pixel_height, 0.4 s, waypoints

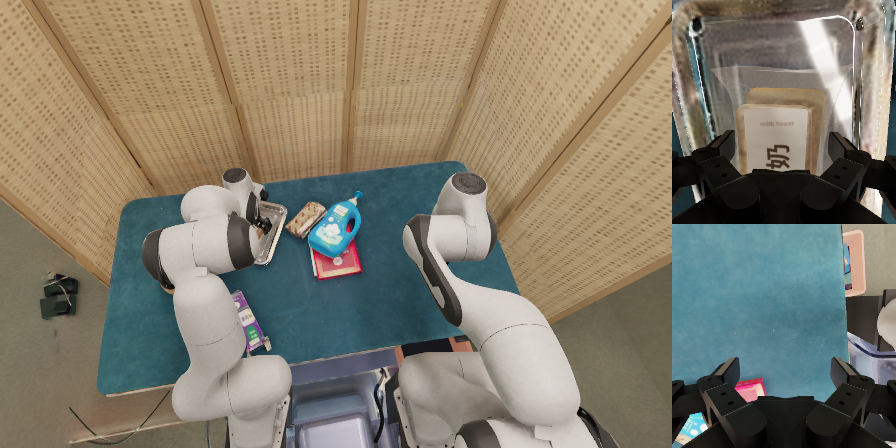R 278 931 445, 1 100 -1, 0 -1 -100, 85. L -290 1209 677, 0 100 0, 94 0 -33, 85. Camera 1233, 1 87 50, 100 -1 0

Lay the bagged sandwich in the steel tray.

L252221077500500500501
